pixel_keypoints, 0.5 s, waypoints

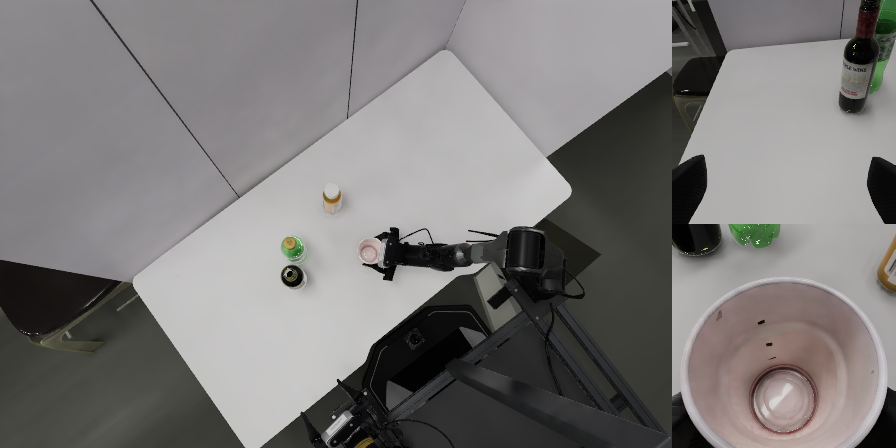R 95 80 1357, -80 -1 60, 15 -97 18, 63. L -28 400 1090, -62 -50 61, 75 -61 27, 99. Camera 1397, 0 -18 -98

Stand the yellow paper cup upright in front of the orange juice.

R571546500531571498536514502 L522824500
